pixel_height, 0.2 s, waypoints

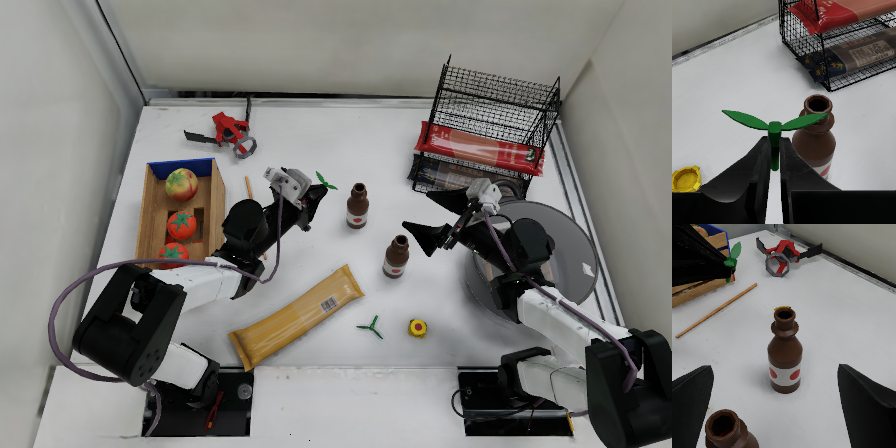R 167 744 451, -79 -9 61, 61 0 79, 80. L -26 766 510, 67 -4 74, 74 3 -67, 7. Camera 951, 1 87 49, 100 -1 0

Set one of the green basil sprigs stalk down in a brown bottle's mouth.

R421210207500500500499 L325192194507502494493
